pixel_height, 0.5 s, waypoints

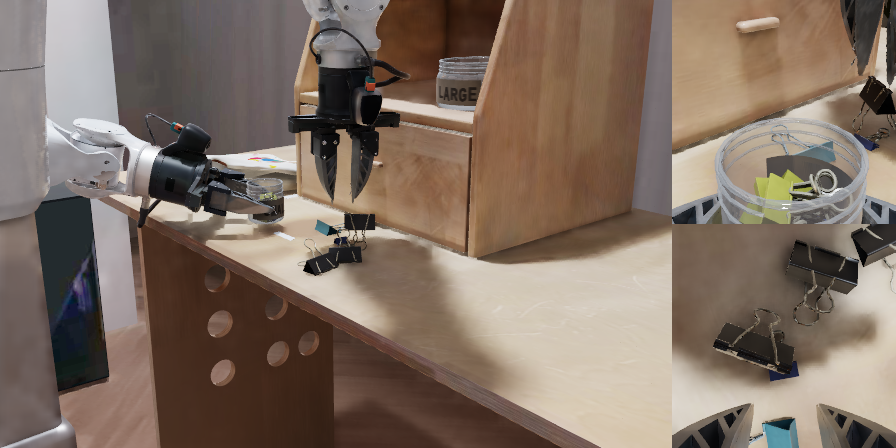R 6 257 965, 1 100 0, -92 0 -39, 28. L -103 288 1035, 96 26 -9, -9 0 -100, 50. Camera 323, 0 29 96, 100 1 0

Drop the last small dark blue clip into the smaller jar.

R342234013500497500501 L265205035500500500459
